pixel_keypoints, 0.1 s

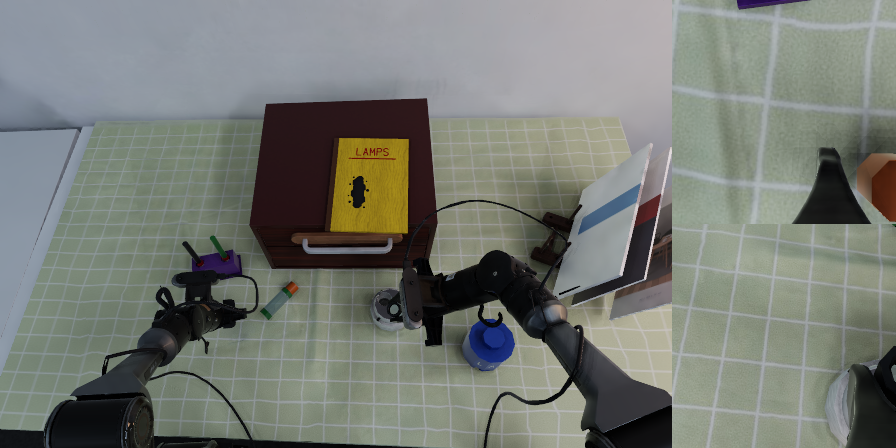R 106 150 802, -57 35 74, -7 -92 39, 24. L -243 183 968, 6 8 100, 100 -7 -5, 43. Camera 945, -8 -48 -88

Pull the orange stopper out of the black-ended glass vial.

R613604500561638506560620494 L362639489399628490366631490
